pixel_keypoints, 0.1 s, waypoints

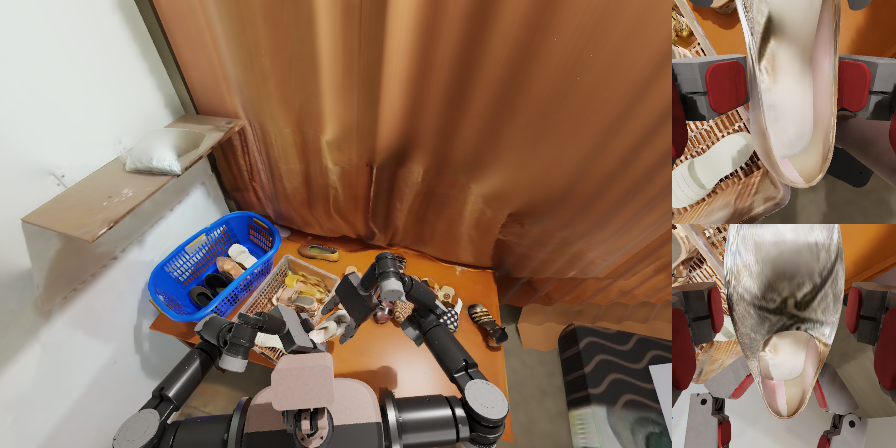R -5 384 1052, -35 68 65, 53 71 -46, 106. L -67 416 1025, 34 44 83, 49 67 -56, 38. Camera 1268, -4 -67 -74

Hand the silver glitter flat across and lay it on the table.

R510628500496644482502658519 L468662501483671511480663491
